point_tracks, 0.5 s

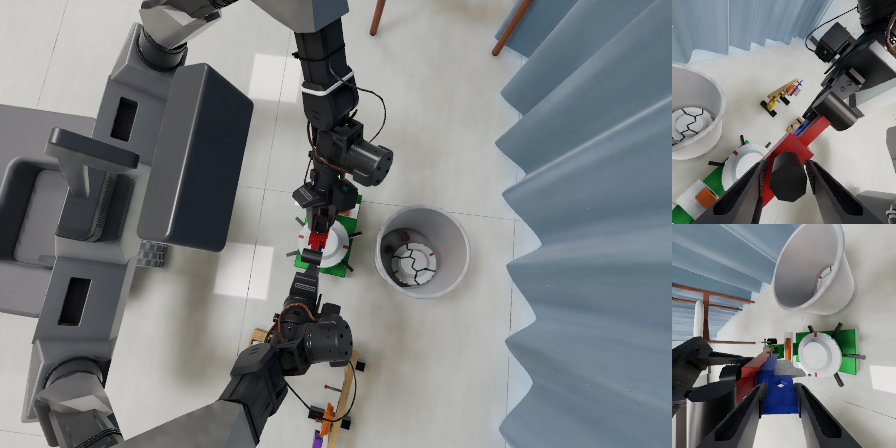R -45 90 675, 18 -60 78, -16 77 62, 28. L -28 -1 679, -14 76 63, -82 27 -51, 38. Camera 1080, 0 -16 -99
0: (296.5, 320.4, 0.581)
1: (314.5, 261.5, 0.660)
2: (311.6, 278.2, 0.690)
10: (329.6, 170.6, 0.604)
11: (308.8, 227.4, 0.665)
12: (333.7, 219.4, 0.694)

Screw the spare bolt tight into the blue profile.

0: (296.5, 320.4, 0.582)
1: (313.6, 266.5, 0.669)
2: (312.5, 273.6, 0.681)
10: (330.1, 169.2, 0.602)
11: (322.3, 232.3, 0.654)
12: (321.2, 213.3, 0.699)
